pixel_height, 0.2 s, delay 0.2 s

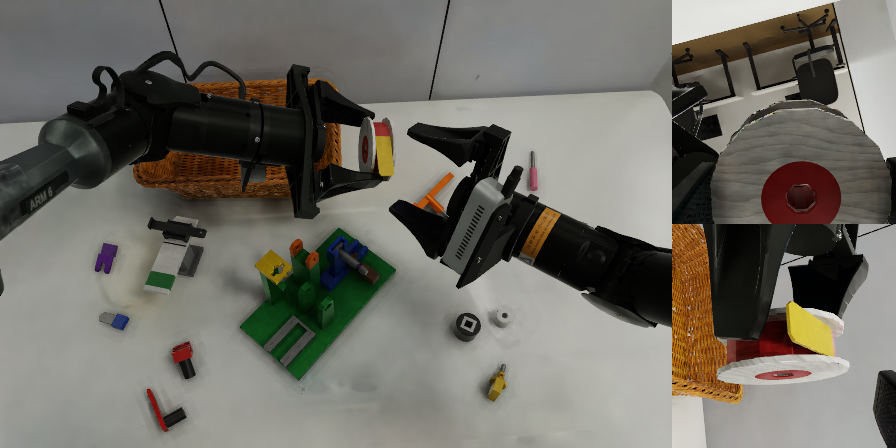R 79 448 334, -79 10 60, 12 -94 32, 90. L 29 445 365, 90 40 15, -7 -21 97, 68. Camera 684, 0 85 52, 100 0 0

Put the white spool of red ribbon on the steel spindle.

R402165239500499499501 L364149240500500500459
